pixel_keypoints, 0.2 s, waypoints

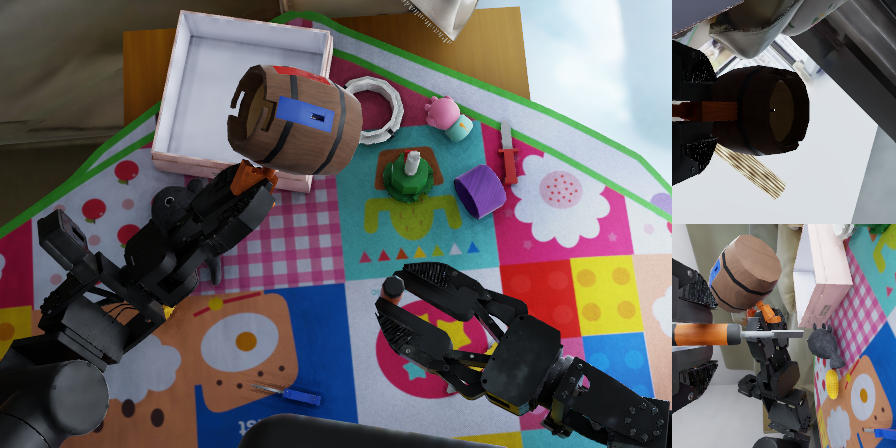R 59 69 897, -82 -45 36, -54 82 -20, 20. L -85 -43 989, 77 -64 -8, 33 51 -80, 16. Camera 1115, 0 -23 -97

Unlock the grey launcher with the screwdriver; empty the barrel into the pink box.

R669698500566593498555619502 L327552499422467511417452496
